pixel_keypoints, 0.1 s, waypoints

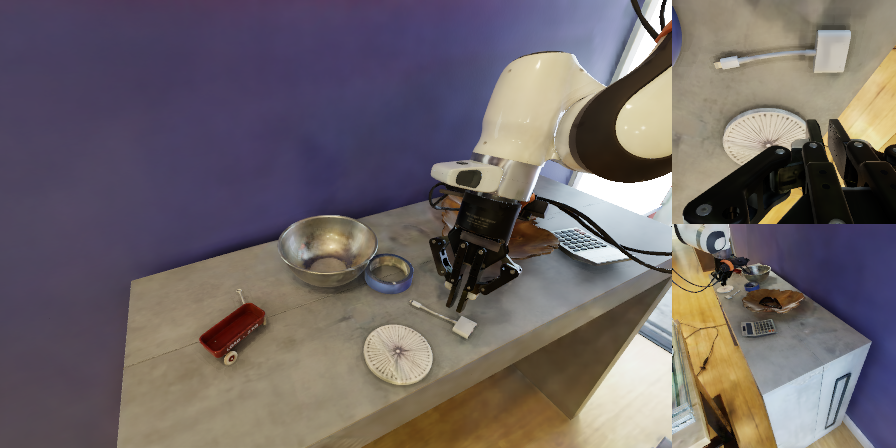R 185 118 498, -20 94 28, 75 33 -57, 13. Camera 446, -1 -84 -54

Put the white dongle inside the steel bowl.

R652507486604594539645636466
